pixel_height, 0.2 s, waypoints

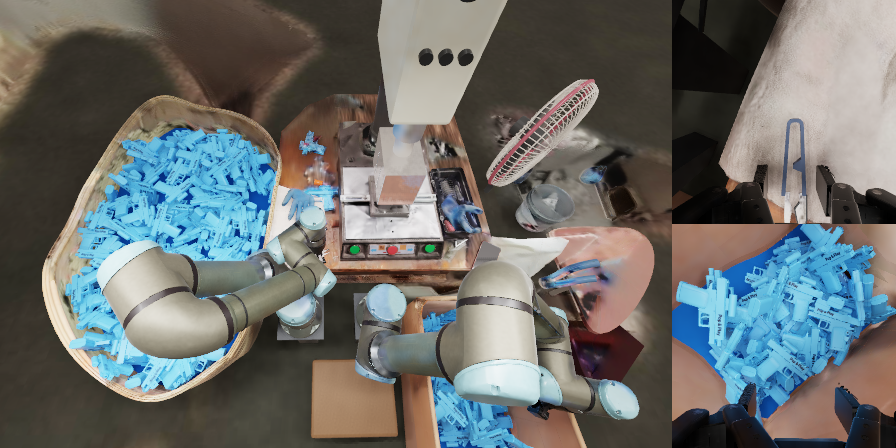R 633 1049 -47, 0 100 0, 65 0 76, 67. L -57 1066 414, -1 100 0, -41 0 91, 42. Camera 1082, 2 89 46, 100 -2 0

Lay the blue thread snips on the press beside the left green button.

R531393032500500500500 L316256016500500500460
